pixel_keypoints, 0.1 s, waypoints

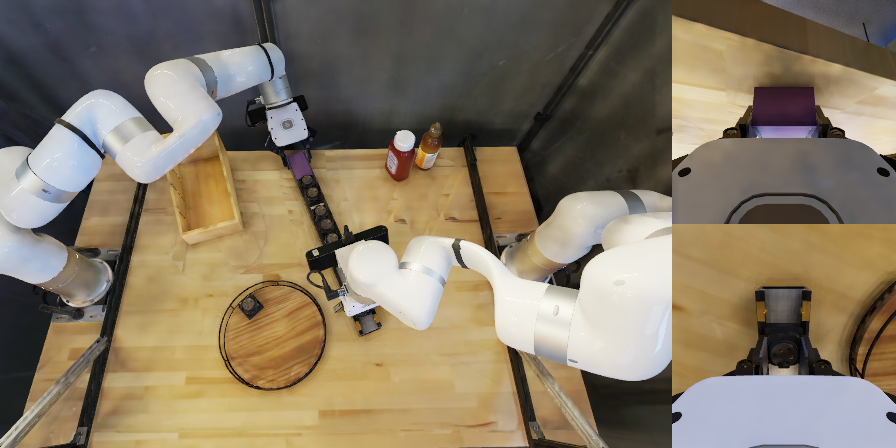R 58 183 828, 0 43 90, -93 33 -16, 33. L -107 -174 1040, 25 88 40, 93 -34 16, 54. Camera 890, -1 -43 -90

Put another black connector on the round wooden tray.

R545653457543665460535669466 L449345500468406496457411503
